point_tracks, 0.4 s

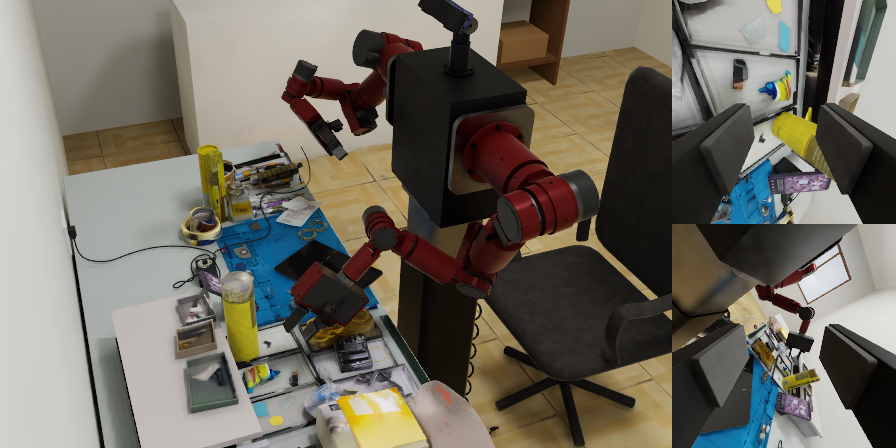R -1 -199 2062, 45 56 -69, -44 -53 -72, 54. L -80 226 1714, -65 73 21, -67 -43 -60, 45. Camera 1276, 0 -83 -56
0: (315.3, 124.7, 2.145)
1: (341.8, 155.4, 2.089)
2: (329.2, 138.1, 2.035)
10: (335.4, 289.6, 1.689)
11: (288.0, 323.7, 1.695)
12: (309.4, 334.6, 1.734)

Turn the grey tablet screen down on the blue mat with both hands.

10: (335.7, 293.1, 1.688)
11: (286.0, 324.4, 1.690)
12: (307.4, 339.0, 1.724)
